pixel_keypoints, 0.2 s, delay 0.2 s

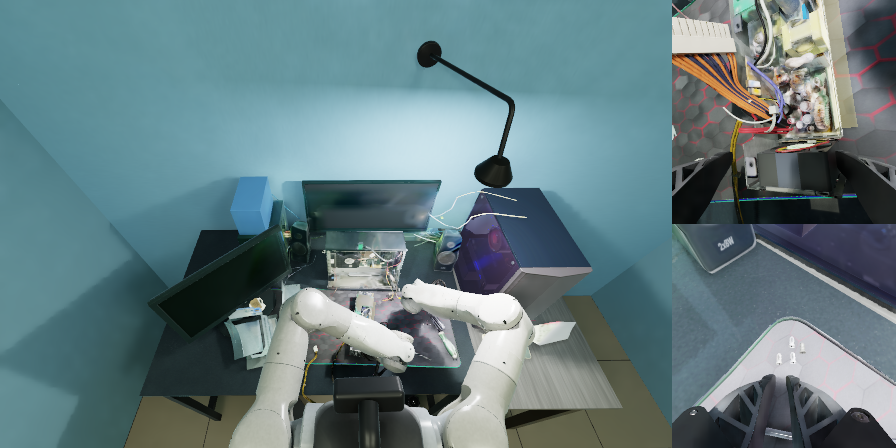R 387 312 1225, 47 24 85, 63 59 -51, 11. L 83 449 1079, -35 32 88, 86 47 17, 82. Camera 1165, -1 -65 -76

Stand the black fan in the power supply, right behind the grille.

R589609502592610500595614505 L539682489539690489512674493
